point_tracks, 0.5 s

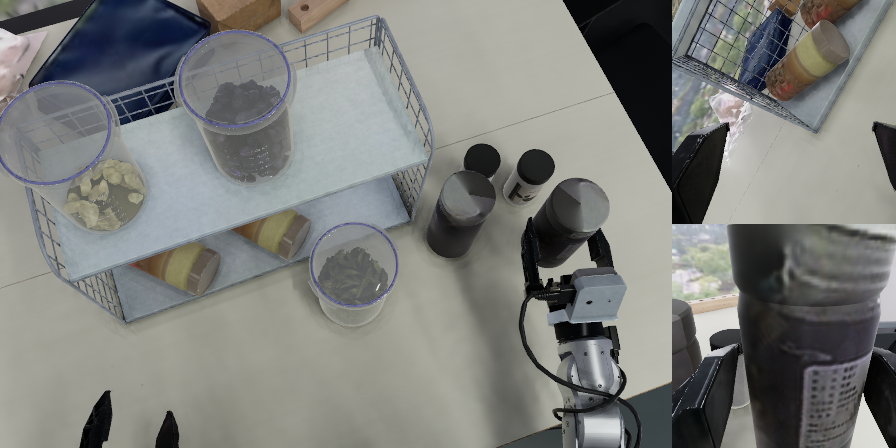R 255 2 757, -7 -95 29, 100 -7 2, 62. L -209 199 703, 0 -84 54, 58 44 69, 79. Camera 846, 0 -34 -94
0: (579.2, 331.3, 0.723)
1: (524.8, 228.0, 0.757)
2: (596.3, 223.1, 0.758)
10: (117.7, 537.0, 0.639)
11: (173.1, 423.3, 0.738)
12: (99.6, 400.3, 0.669)

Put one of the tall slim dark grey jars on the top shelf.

0: (595.8, 312.1, 0.612)
1: (511.9, 204.4, 0.640)
2: (576.0, 184.3, 0.647)
10: (117.7, 537.0, 0.639)
11: (173.5, 423.5, 0.738)
12: (99.4, 400.1, 0.669)
